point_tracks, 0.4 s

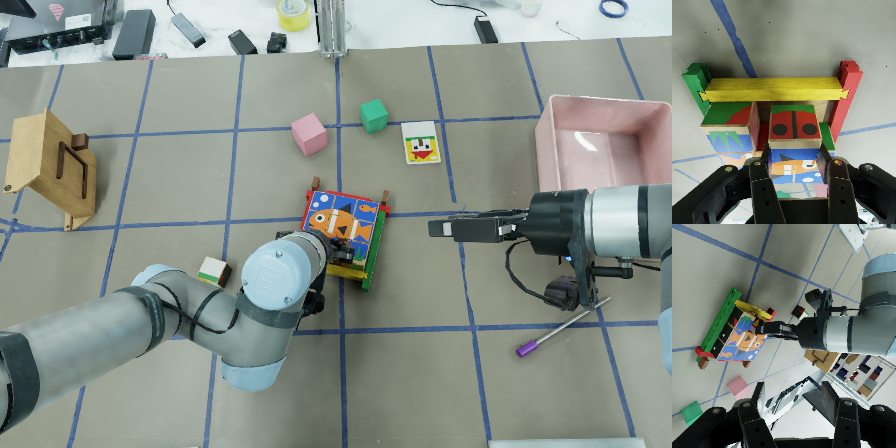R 148 3 562, -77 3 64, -64 10 -76, 59. L -24 32 787, 16 -10 98, -97 -20 13, 45. Camera 801, -4 -41 -91
0: (541.3, 224.0, 0.485)
1: (457.2, 223.4, 0.592)
2: (431.6, 229.7, 0.532)
10: (309.6, 251.2, 0.669)
11: (307.0, 237.5, 0.791)
12: (340.1, 244.7, 0.783)

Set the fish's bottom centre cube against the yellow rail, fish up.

0: (541.2, 224.0, 0.485)
1: (457.2, 223.4, 0.592)
2: (431.5, 229.7, 0.531)
10: (310.3, 251.2, 0.675)
11: (317.6, 239.9, 0.794)
12: (330.1, 242.6, 0.791)
